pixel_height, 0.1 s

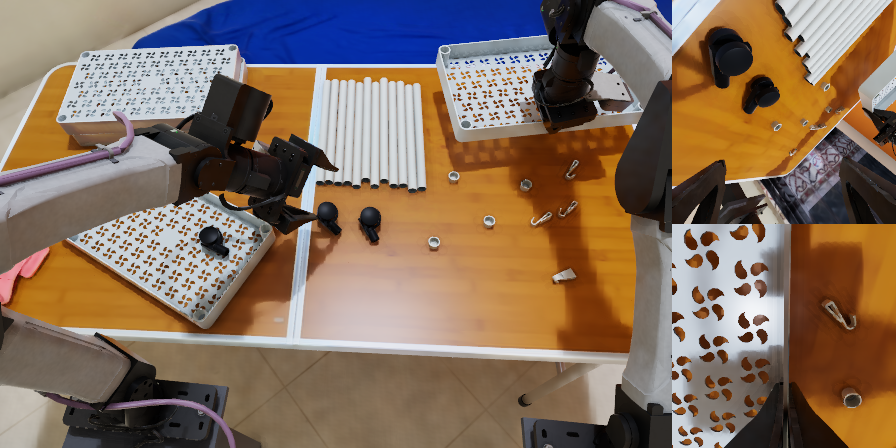R 334 626 536, 16 98 8, 10 7 -99, 2. L -52 569 380, 64 73 24, 43 -60 67, 71. Camera 704, -4 87 50, 100 5 0

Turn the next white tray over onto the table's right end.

R550146031493503496498 L317195117485496529501
